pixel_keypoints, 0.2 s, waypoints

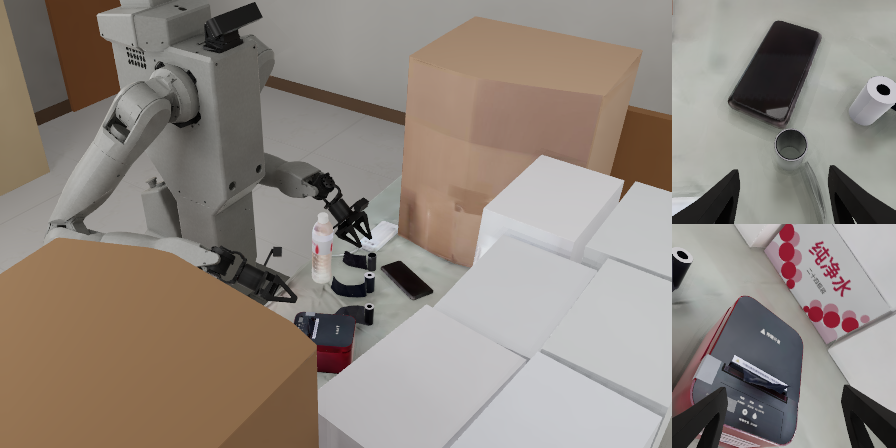R -112 190 1740, 90 45 -1, 5 -11 -99, 72. L 86 50 2095, 62 79 -4, -61 44 -66, 54. Camera 1315, 0 -83 -56

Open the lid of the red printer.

R421577487459613491466603500 L504479499520534498535515501
